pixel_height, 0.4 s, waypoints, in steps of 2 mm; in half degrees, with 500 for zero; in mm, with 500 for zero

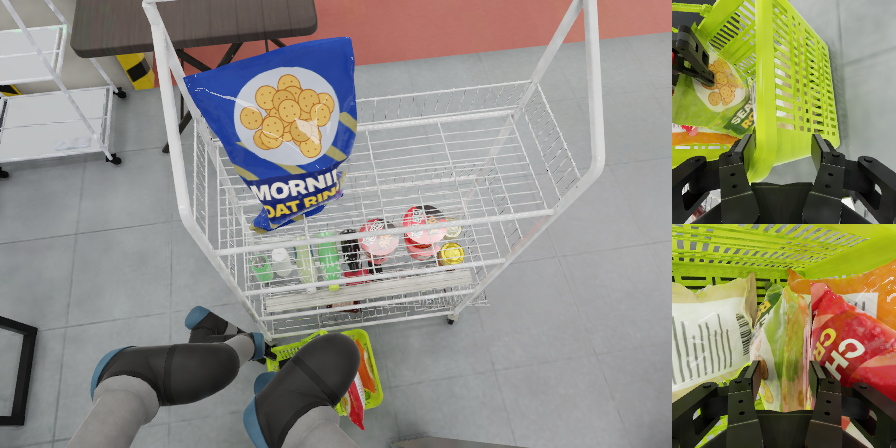R -36 1464 123, 50 86 11, 84 -51 17, 42. L -222 1489 201, 69 65 -33, -71 70 -11, 50. Camera 1651, 0 91 42, 100 -1 0

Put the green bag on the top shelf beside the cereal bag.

R323382091500500500501 L267358081500500500499
